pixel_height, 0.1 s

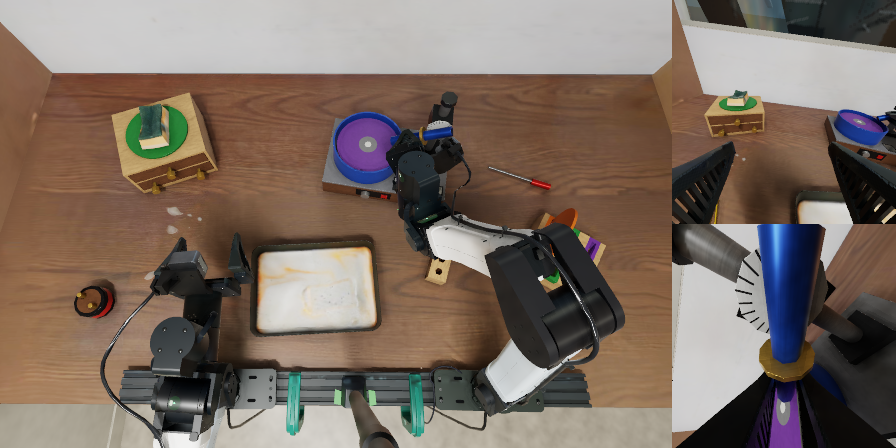R 147 647 418, 6 27 96, 47 84 -26, 21. L -217 595 178, -4 7 100, 99 -11 5, 94. Camera 786, 0 94 34, 100 0 0

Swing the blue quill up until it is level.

R406134157505498533490 L210243191
